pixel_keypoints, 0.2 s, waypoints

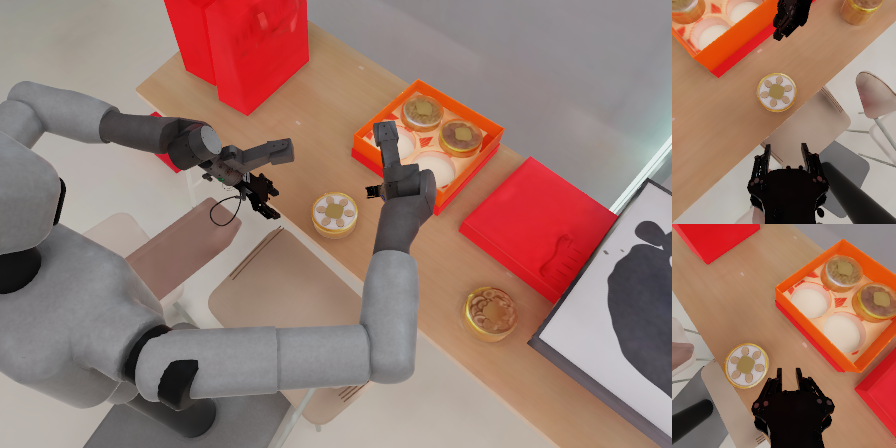R 107 -77 1172, -8 -3 100, 99 -11 7, 24. L -143 -47 1150, 49 40 78, 12 85 -51, 56. Camera 1096, 0 -51 -86

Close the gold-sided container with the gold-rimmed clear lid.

R559451499542454500557452498 L405433504438492503436447506
